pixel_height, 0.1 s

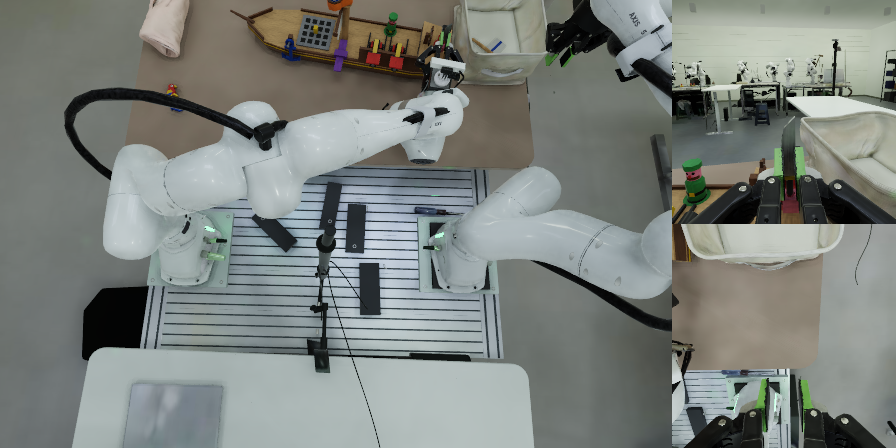R 510 721 574, -1 100 0, 100 1 -3, 29. L 300 840 726, 19 -16 97, 98 0 -20, 11. Camera 1003, 1 97 25, 100 -1 0

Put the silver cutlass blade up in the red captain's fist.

R557058282500500500499 L445038163497500501489
